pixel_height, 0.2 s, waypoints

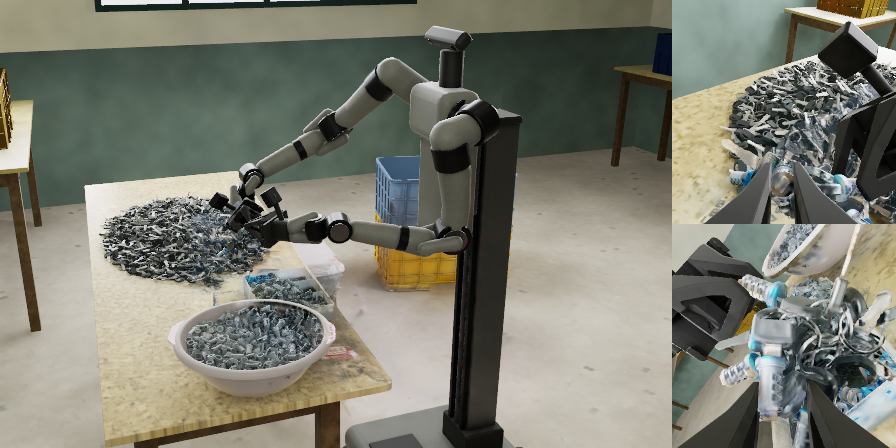R -229 712 1895, 31 12 -94, -62 78 -11, 25. L -223 672 1824, -85 10 52, 51 -13 85, 11. Camera 856, 0 34 94, 100 0 0

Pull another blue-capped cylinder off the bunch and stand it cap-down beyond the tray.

R251231144500500500475 L251225186500500500489
